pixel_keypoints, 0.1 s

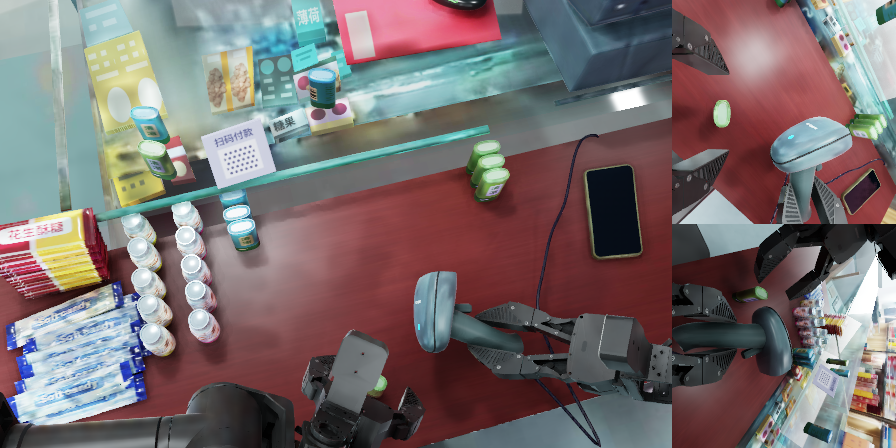R 189 144 896, -80 -6 60, 30 -90 32, 34. L 45 200 899, 21 -12 97, 91 39 -15, 92. Camera 1014, 0 -36 -93

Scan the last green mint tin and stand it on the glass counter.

R739689500644677506648655494 L518784508564753510506712505
